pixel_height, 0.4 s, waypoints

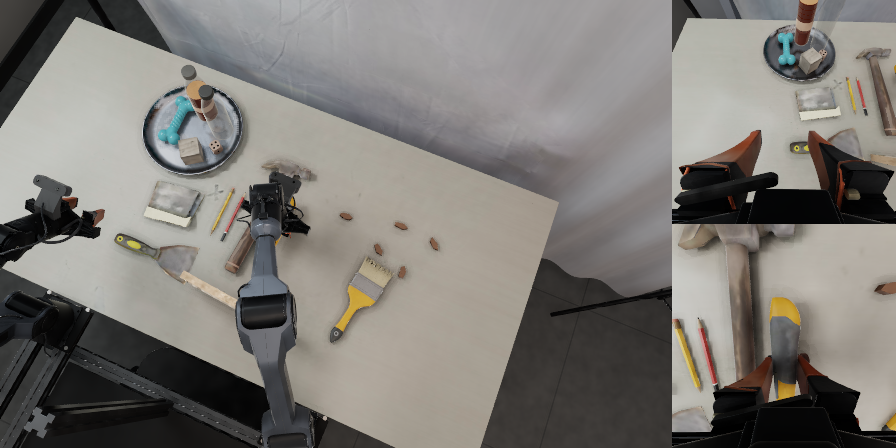R -134 1202 366, 1 100 4, 92 1 -39, 29. L -540 1080 366, 24 80 55, 92 0 -40, 60. Camera 1242, 0 96 29, 100 0 0

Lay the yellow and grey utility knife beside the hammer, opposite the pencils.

R280226018502501499471 L086209163500500500501
